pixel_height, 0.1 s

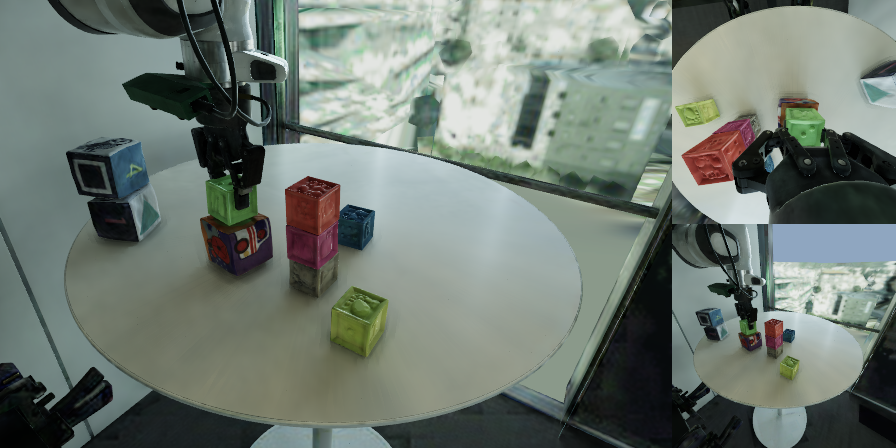R -148 268 549, -1 100 -2, -75 0 66, 50. Camera 386, 2 49 87, 100 -4 0

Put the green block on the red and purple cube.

R232201110502500499460
